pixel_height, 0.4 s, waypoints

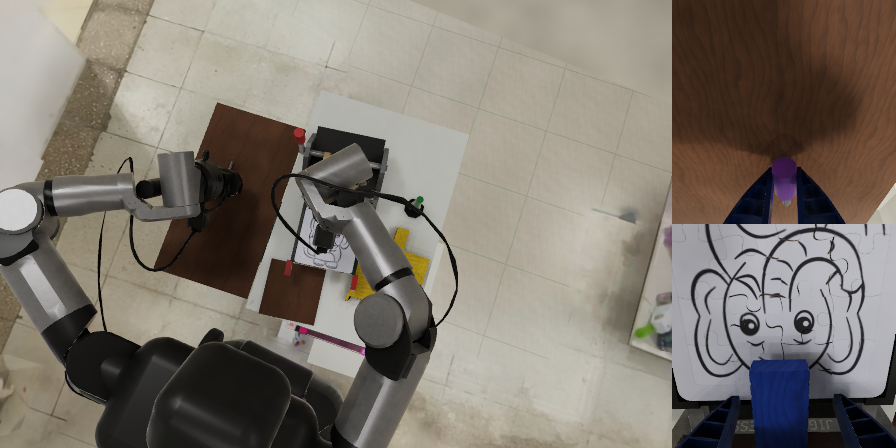R -8 1162 248, 0 100 -1, -98 0 21, 60. L -263 1216 335, 10 94 32, -96 0 28, 14. Camera 1245, 0 98 18, 100 0 0

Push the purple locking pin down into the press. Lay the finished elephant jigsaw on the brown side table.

R333217083500500499501 L230174079496501485486
